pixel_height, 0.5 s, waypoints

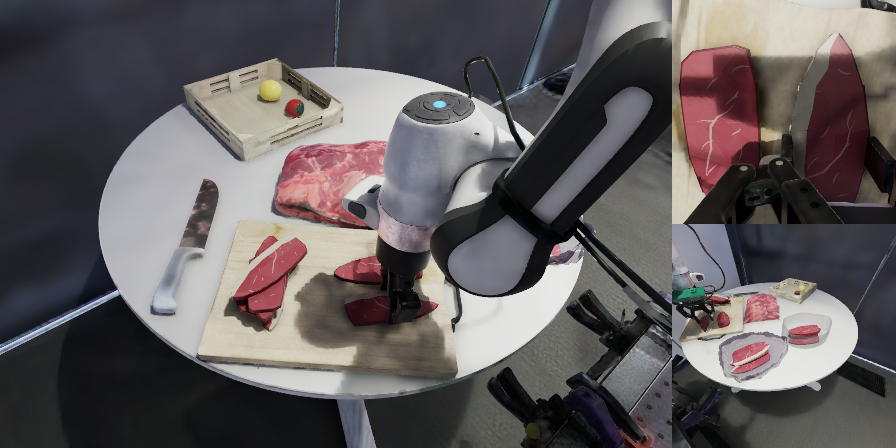R 104 566 392, -1 100 1, 12 1 -99, 56. Camera 606, 2 71 70, 100 -3 0

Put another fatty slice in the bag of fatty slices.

R415261121499519499471
